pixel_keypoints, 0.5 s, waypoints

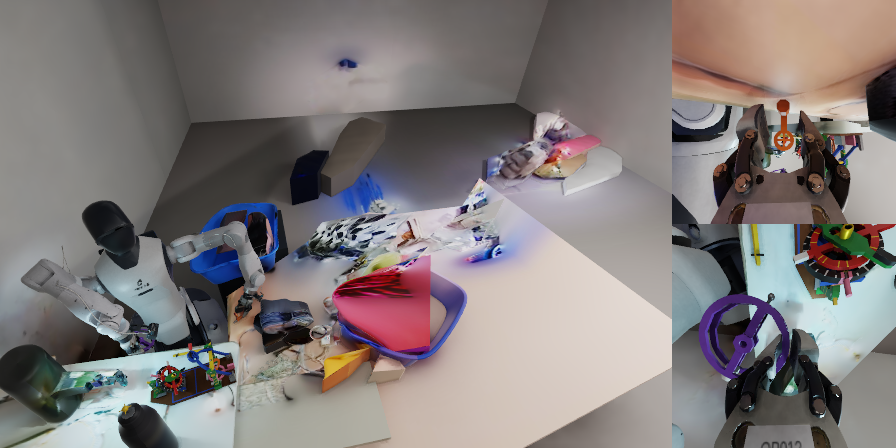R -879 566 1499, 10 76 65, 26 61 -75, 10. L -551 527 1961, -35 92 16, 79 38 -48, 41. Camera 1658, 0 -78 -62

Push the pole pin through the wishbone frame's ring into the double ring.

R291667500305687497304691503 L412611501407639506404636496
